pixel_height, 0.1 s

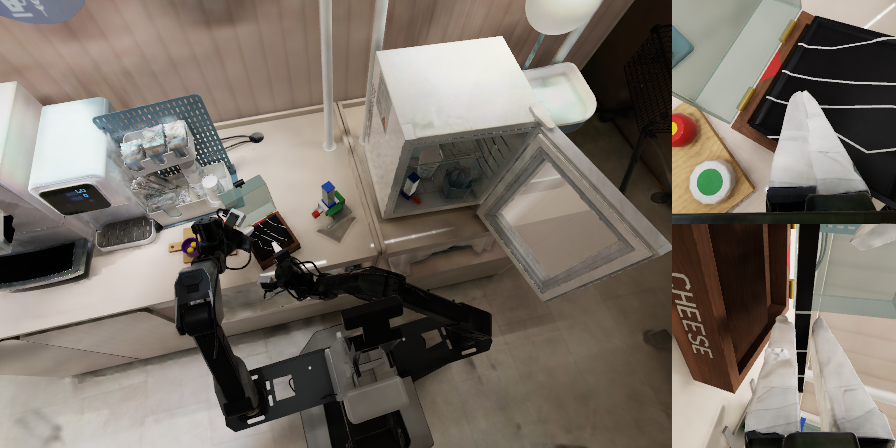R -193 1037 414, -51 35 78, -20 -94 29, 9. L -275 1009 462, 33 64 69, 90 0 -44, 0. Camera 1136, 0 90 43, 100 0 0

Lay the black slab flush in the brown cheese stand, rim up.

R276248096493502502491 L249230127500500500500
